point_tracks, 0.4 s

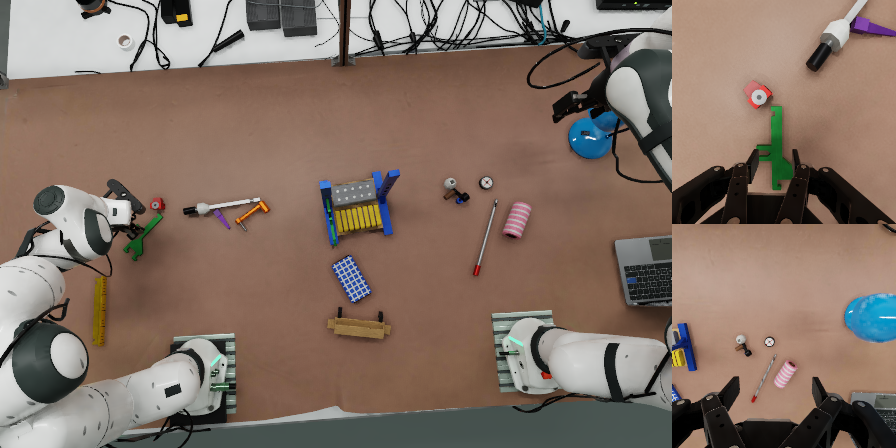R 558 -250 858, 0 21 98, 99 -11 2, 88. L -623 5 1130, 1 15 99, 73 67 -11, 46. Camera 1203, 0 -14 -99
0: (610.0, 88.9, 0.741)
1: (550.2, 120.4, 0.857)
2: (595.2, 115.5, 0.859)
10: (111.8, 219.2, 1.011)
11: (142.7, 232.6, 1.126)
12: (128.5, 218.4, 1.133)

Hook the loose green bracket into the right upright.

10: (112.3, 218.8, 1.013)
11: (143.0, 232.3, 1.129)
12: (128.7, 218.1, 1.135)
